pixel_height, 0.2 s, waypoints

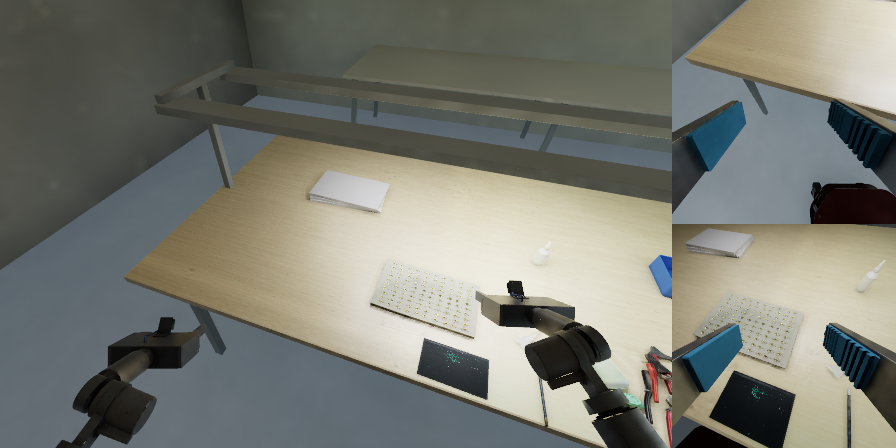R 388 659 461, 2 66 75, 100 2 -4, 74. L -380 721 409, -1 68 74, 100 1 0, 74. Base. Camera 864, 0 67 74, 100 1 0

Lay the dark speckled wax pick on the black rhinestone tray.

R496297205500500500500 L184330144500500500500 B509496508
